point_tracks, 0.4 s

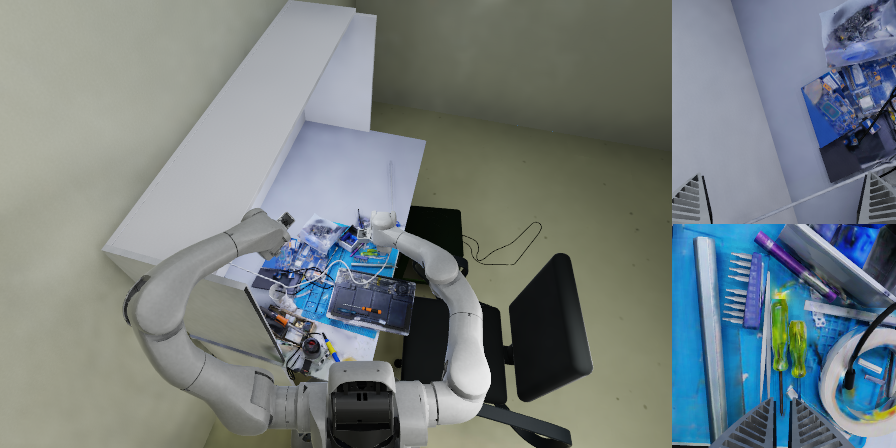R 198 114 1594, 12 37 92, 9 -93 36, 10. L -237 53 1238, -24 5 97, 69 72 13, 119. Camera 1435, -3 -57 -82
0: (383.0, 241.8, 1.484)
1: (383.1, 254.7, 1.589)
2: (383.4, 247.9, 1.600)
10: (265.3, 239.8, 1.121)
11: (278.1, 255.1, 1.247)
12: (247.8, 224.9, 1.228)

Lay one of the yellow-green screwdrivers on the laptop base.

0: (382.4, 243.9, 1.502)
1: (382.6, 256.5, 1.607)
2: (382.8, 249.5, 1.618)
10: (265.4, 239.8, 1.121)
11: (278.2, 255.3, 1.247)
12: (247.7, 224.9, 1.228)
